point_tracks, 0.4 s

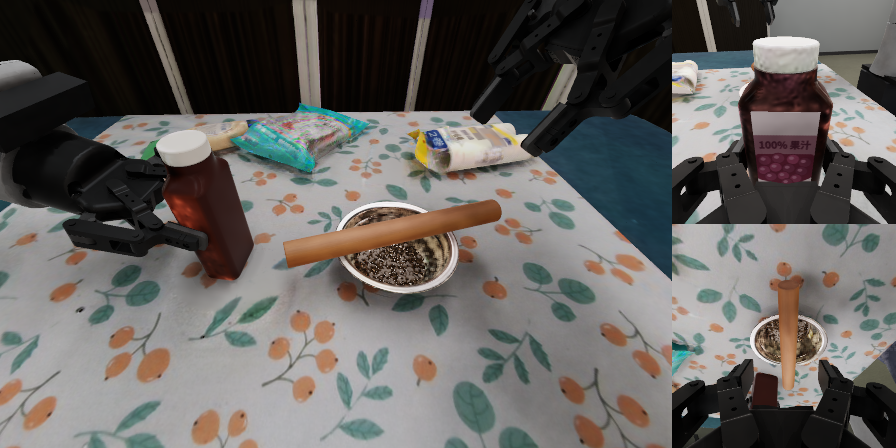R 155 -91 245, -50 73 47, 28 65 -71, 58. L -134 -10 293, 95 30 11, -13 69 -71, 58. Camera 270, -1 -73 -68
0: (654.2, -39.8, 0.188)
1: (483.4, 105.0, 0.272)
2: (548.3, 139.8, 0.217)
10: (88.8, 178.2, 0.279)
11: (189.6, 241.9, 0.265)
12: (224.0, 192.3, 0.320)

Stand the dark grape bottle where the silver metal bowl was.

0: (657.3, -42.3, 0.186)
1: (484.3, 104.1, 0.270)
2: (549.8, 139.2, 0.216)
10: (88.0, 182.7, 0.275)
11: (198.0, 235.4, 0.273)
12: (216.3, 210.7, 0.300)
